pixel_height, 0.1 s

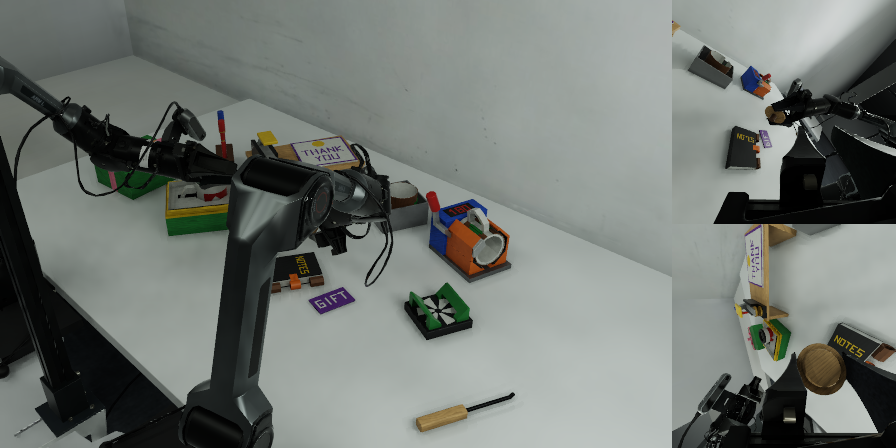R -46 614 975, -44 58 69, 28 81 -51, 57. L -177 531 983, 97 10 -23, -8 -75 -66, 37. Camera 738, 0 54 84, 100 1 0

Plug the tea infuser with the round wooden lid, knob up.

R296201160490512542495 L232173207500500500501
